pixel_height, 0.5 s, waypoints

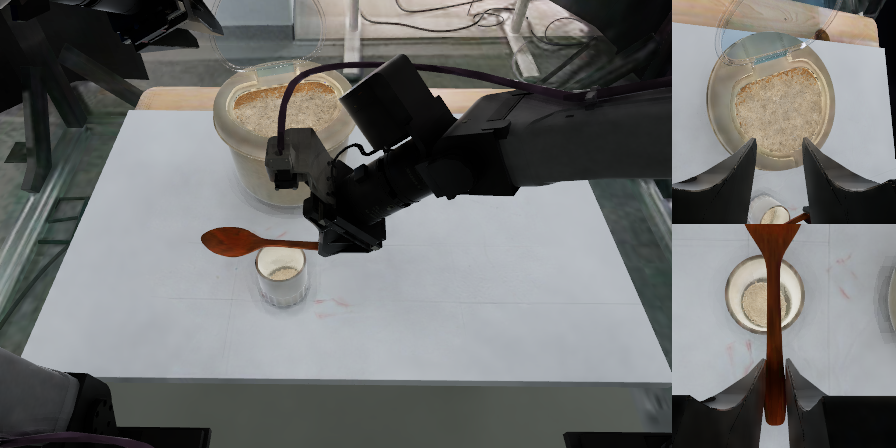R -12 467 335, -71 70 6, 2 -7 100, 14. L -153 286 503, 40 54 75, 86 -49 -10, 34. Camera 563, 0 79 62, 100 -1 0

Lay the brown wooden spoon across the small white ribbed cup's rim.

R330254078501501497486 L200029277500500500501
